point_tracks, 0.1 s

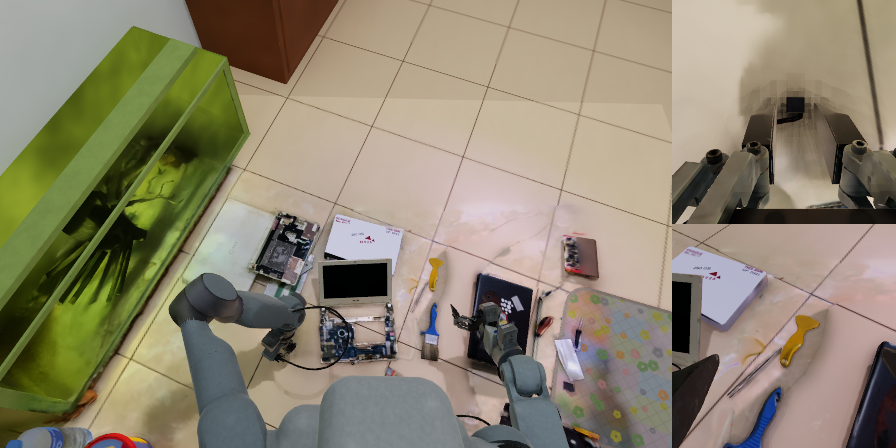R 393 230 1318, -21 -47 86, 97 -22 11, 101. L -189 440 1475, -17 64 75, -83 -50 24, 25. Camera 1538, -1 -42 -91
0: (486.4, 327.0, 1.215)
1: (447.5, 305.1, 1.311)
2: (485.2, 295.5, 1.325)
10: (282.6, 338.8, 1.385)
11: (274.7, 350.5, 1.481)
12: (285.3, 358.2, 1.470)

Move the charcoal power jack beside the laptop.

10: (282.1, 339.6, 1.389)
11: (274.7, 351.6, 1.485)
12: (284.2, 358.6, 1.475)
